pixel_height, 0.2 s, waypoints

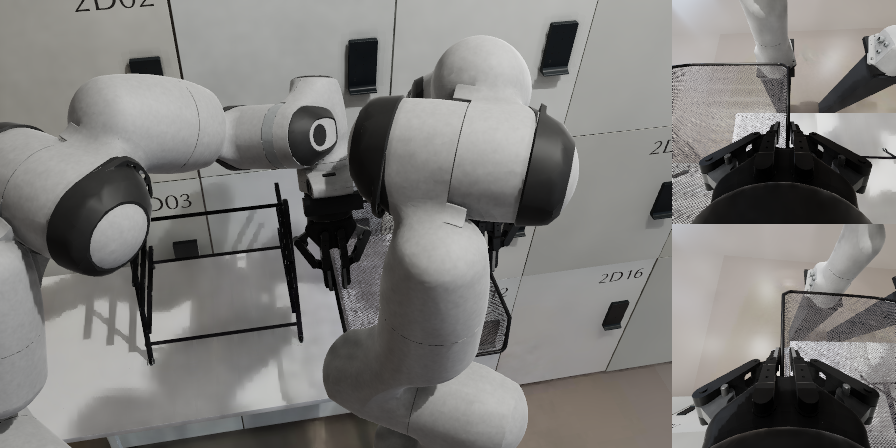R 255 834 808, 2 87 -50, -98 -8 -18, 15. L 1 836 770, 11 88 -46, -98 3 -18, 17. Camera 1063, 0 68 73, 100 0 0

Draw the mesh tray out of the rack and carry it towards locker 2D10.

R490268186498498496485 L349287184495499497483
